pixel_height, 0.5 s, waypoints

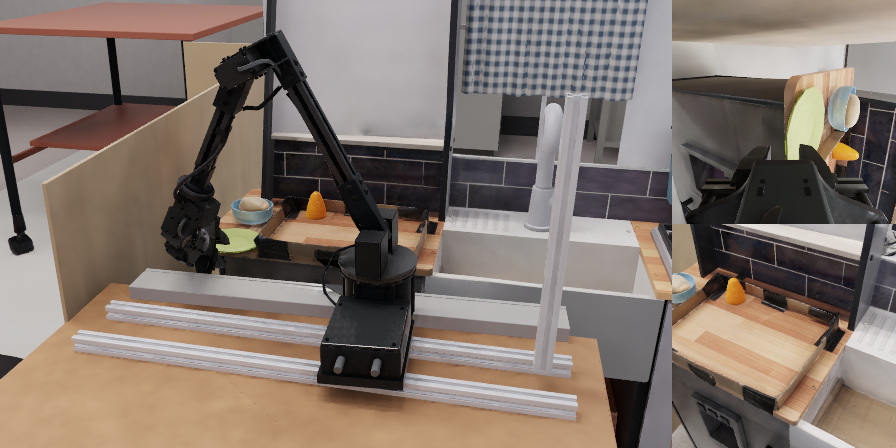R -182 468 1018, 19 55 82, 13 -84 53, 25. Camera 483, 0 38 92, 100 0 0

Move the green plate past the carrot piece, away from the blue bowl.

R220252007501500500499
